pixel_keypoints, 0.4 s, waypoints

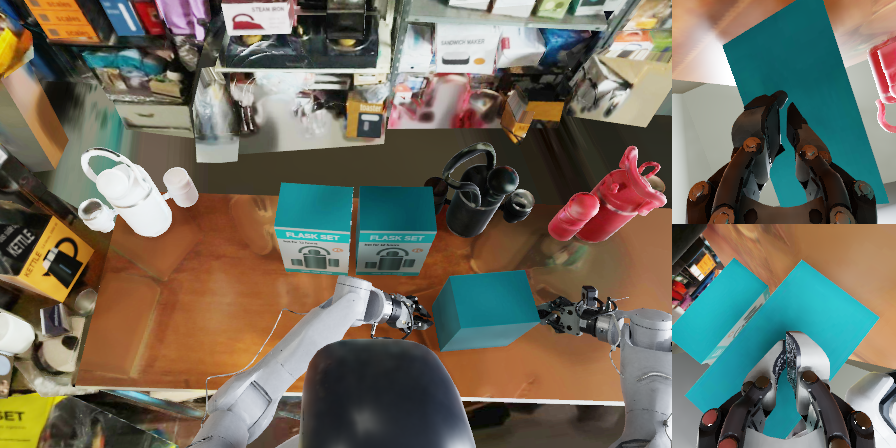R 506 216 1135, -69 -10 72, 7 98 21, 0. L 226 235 1124, 79 27 55, 23 -96 15, 0. Camera 1210, 0 -47 -88

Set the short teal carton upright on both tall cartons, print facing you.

R749645500698621499698632499 L555627500590633500588645500
